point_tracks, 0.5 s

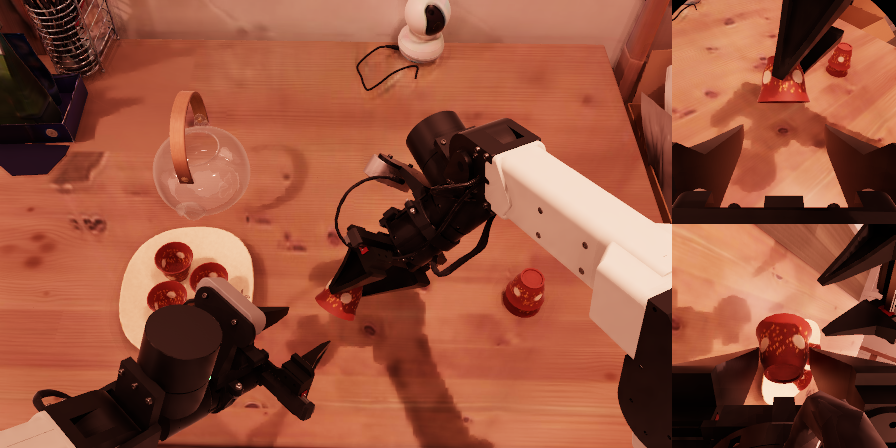R 17 72 705, -69 57 45, -64 -18 -75, 42. L -39 117 677, 63 -22 74, 73 50 -47, 62. Camera 769, -1 -58 -82
0: (431.8, 227.2, 0.651)
1: (367.8, 290.9, 0.728)
2: (333.4, 285.1, 0.681)
10: (213.3, 377.4, 0.588)
11: (326.8, 355.3, 0.658)
12: (273.7, 310.9, 0.696)

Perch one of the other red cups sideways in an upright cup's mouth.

0: (429.0, 229.4, 0.642)
1: (357.7, 293.8, 0.710)
2: (330.9, 288.5, 0.671)
10: (220.7, 369.6, 0.590)
11: (334.5, 345.7, 0.657)
12: (281.9, 301.6, 0.695)
